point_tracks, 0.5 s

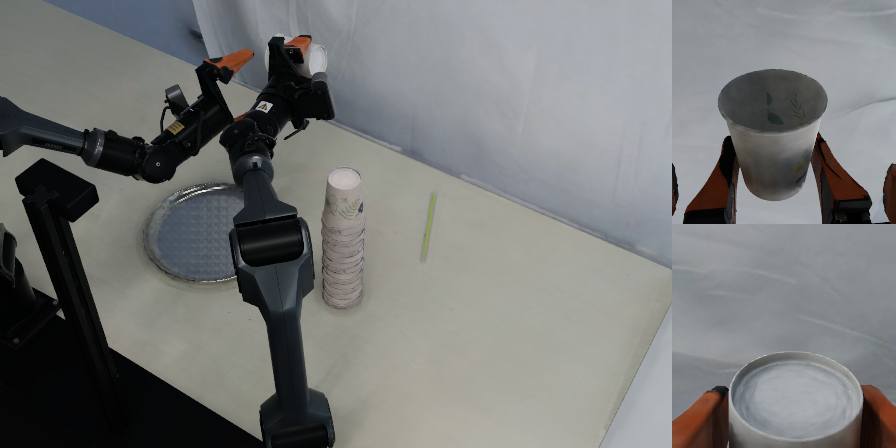R -45 -266 1408, 39 -68 62, 21 72 66, 62. L -132 -227 1395, 71 -63 31, -25 -65 -72, 100. Camera 1215, 0 -69 -72
0: (276.3, 104.0, 1.334)
1: (302.3, 38.0, 1.381)
2: (314.1, 80.6, 1.435)
10: (197.2, 127.0, 1.357)
11: (241.6, 53.2, 1.352)
12: (265.7, 110.2, 1.438)

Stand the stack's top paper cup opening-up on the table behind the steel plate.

0: (276.7, 103.8, 1.332)
1: (303.5, 40.5, 1.382)
2: (313.8, 77.4, 1.429)
10: (224.9, 106.2, 1.381)
11: (268.8, 33.6, 1.375)
12: (290.7, 90.8, 1.462)
